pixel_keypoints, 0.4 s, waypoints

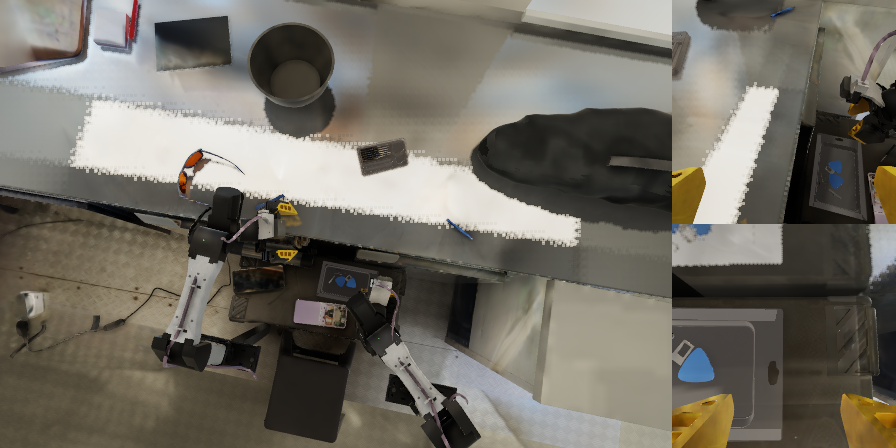R 125 213 1214, 13 -38 92, 98 17 -8, 58. L -110 21 1012, 93 5 38, 3 98 -20, 93. Camera 1315, 0 -15 -99

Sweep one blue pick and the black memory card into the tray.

R538640485524598484554606486 L409509500457547499456478500
